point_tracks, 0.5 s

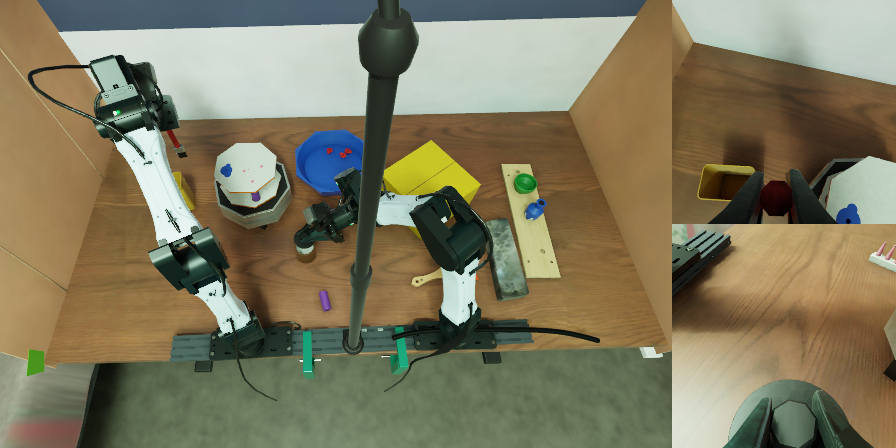R -81 31 986, -85 47 23, -35 -84 42, 19. L -382 -239 822, -19 -31 93, 97 -22 13, 12. Camera 992, 0 -47 -88
0: (344.5, 214.0, 0.958)
1: (307.3, 242.3, 0.978)
2: (302.6, 229.6, 0.994)
10: (144.1, 116.3, 0.710)
11: (167.2, 112.5, 0.824)
12: (152.2, 115.2, 0.820)

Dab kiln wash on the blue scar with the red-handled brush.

0: (343.7, 216.3, 0.962)
1: (305.8, 241.5, 0.987)
2: (303.5, 235.0, 0.996)
10: (126.1, 131.9, 0.750)
11: (150.0, 127.7, 0.864)
12: (141.0, 129.2, 0.862)
